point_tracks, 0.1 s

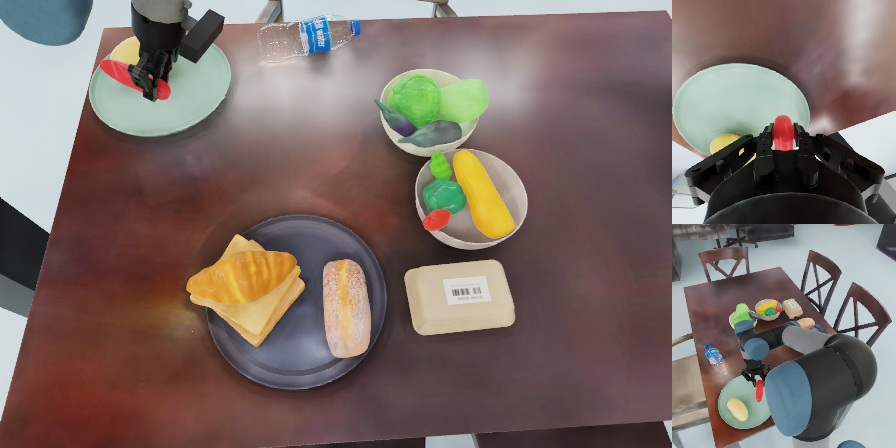R -305 -237 730, -38 46 81, -27 78 -57, 29. Camera 630, 1 -45 -89
0: (159.4, 25.9, 0.634)
1: (163.3, 76.0, 0.744)
2: (148.5, 93.3, 0.716)

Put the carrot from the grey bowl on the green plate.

0: (164.9, 40.9, 0.659)
1: (163.2, 91.9, 0.761)
2: (157.4, 98.9, 0.749)
